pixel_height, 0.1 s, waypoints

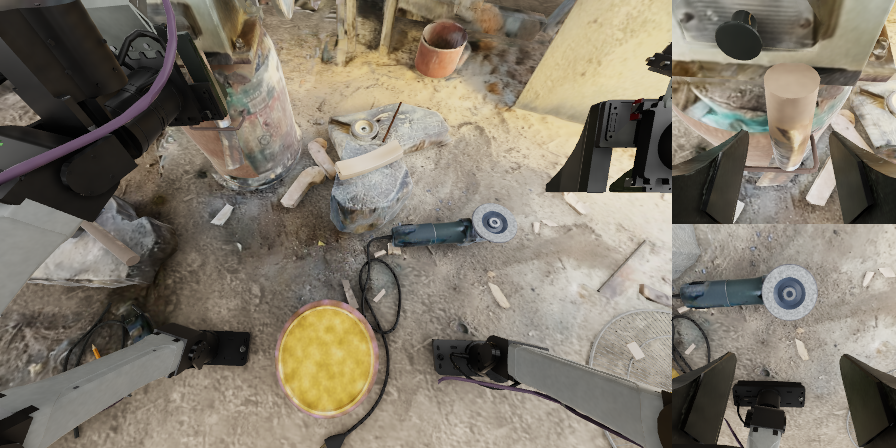R 360 292 170, 1 88 47, 100 0 -2, 87. L -230 270 339, 2 28 96, 100 -5 0, 67. Camera 612, -2 94 35, 100 2 0

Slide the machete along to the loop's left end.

L200076352503502498499
